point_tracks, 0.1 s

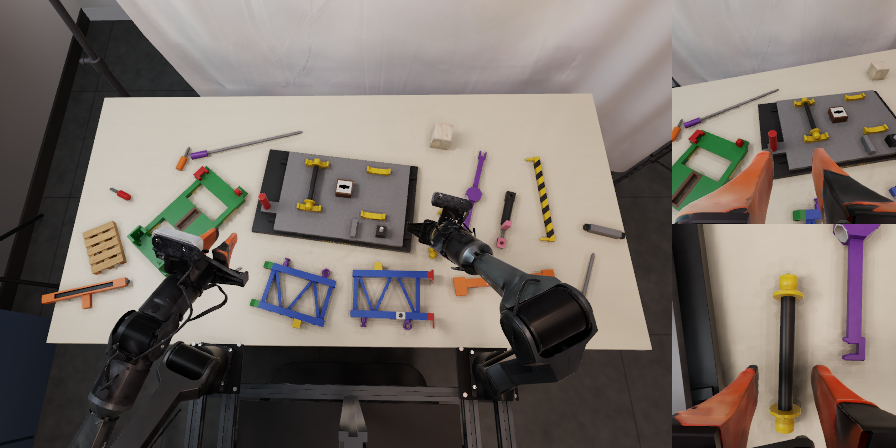R 246 24 966, 15 -3 99, 95 27 -14, 41. L -204 25 731, 31 -61 74, 95 28 -16, 25. Camera 980, -3 -33 -94
0: (445.2, 237.1, 0.847)
1: (427.0, 230.6, 0.970)
2: (452.4, 237.6, 0.962)
10: (183.8, 285.6, 0.643)
11: (233.9, 241.3, 0.727)
12: (211.3, 234.2, 0.734)

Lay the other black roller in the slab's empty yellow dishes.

0: (445.3, 236.4, 0.847)
1: (427.4, 229.7, 0.970)
2: (452.4, 236.6, 0.961)
10: (179.0, 288.4, 0.636)
11: (228.6, 242.2, 0.721)
12: (205.1, 234.7, 0.726)
